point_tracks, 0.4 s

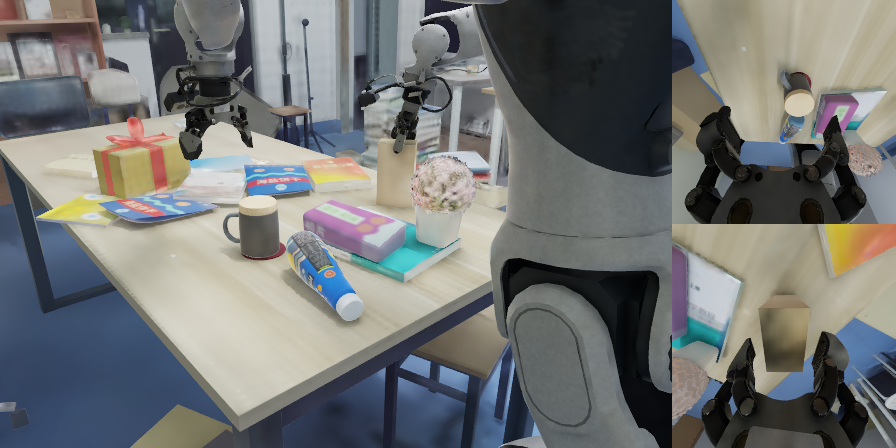R 151 -187 1251, -25 87 43, 22 -38 90, 83. L -220 -132 997, -1 92 39, 72 -26 64, 117. Camera 466, -1 -92 -39
0: (414.6, 97.6, 1.200)
1: (396.4, 151.7, 1.204)
2: (401.1, 141.2, 1.297)
10: (216.1, 91.0, 0.951)
11: (250.9, 148.9, 1.041)
12: (188.8, 161.7, 0.953)

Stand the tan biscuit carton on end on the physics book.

0: (414.0, 99.5, 1.201)
1: (397.4, 149.8, 1.237)
2: (399.0, 146.2, 1.268)
10: (216.0, 90.9, 0.951)
11: (251.1, 148.8, 1.041)
12: (188.6, 161.7, 0.953)
